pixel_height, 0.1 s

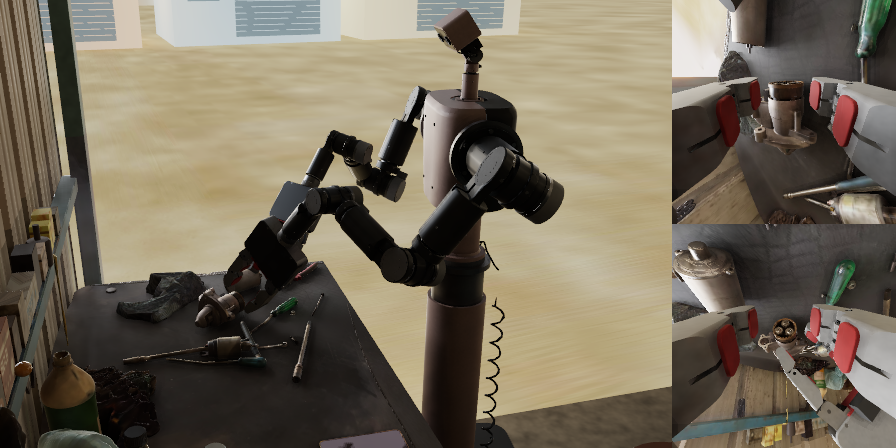R -193 776 1739, -44 77 -46, 73 1 -69, 75. L -244 793 1643, -49 75 45, 58 66 -47, 70. Base. Camera 856, 0 34 94, 100 0 0

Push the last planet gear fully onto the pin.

R264273079500500500499 L244293071499499498493 B500500500
